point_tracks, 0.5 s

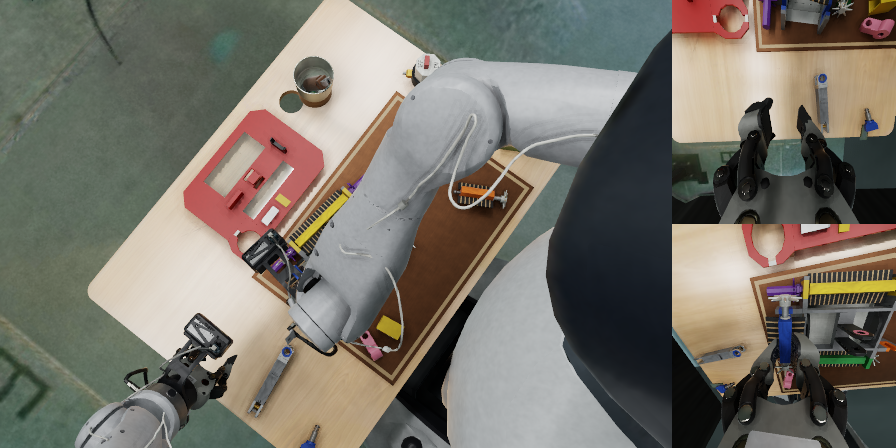R -54 102 1004, -21 -4 98, 71 -69 12, 16. L -193 219 962, 35 -30 89, 80 59 -11, 30. Camera 1109, 0 -17 -98
0: (317.6, 292.7, 0.887)
1: (298.2, 288.8, 1.002)
2: (312.8, 274.6, 1.007)
10: (179.7, 394.0, 0.856)
11: (233.1, 362.8, 0.960)
12: (210.3, 344.5, 0.965)

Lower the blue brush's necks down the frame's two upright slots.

0: (319.0, 292.8, 0.904)
1: (303.3, 285.9, 1.020)
2: (311.4, 278.1, 1.022)
10: (179.7, 394.2, 0.856)
11: (233.3, 363.0, 0.960)
12: (210.2, 344.6, 0.965)
